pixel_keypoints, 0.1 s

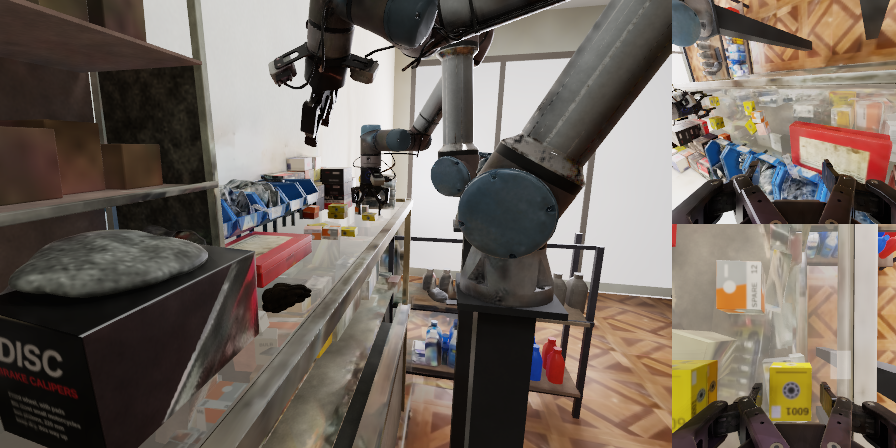R 127 -39 1460, 0 98 19, 96 5 -27, 68. L -38 -183 787, -15 66 74, -32 67 -67, 74. Camera 264, 0 -98 -19

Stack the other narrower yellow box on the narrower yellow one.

R534433499523480498544481500 L489282500474382503489348498
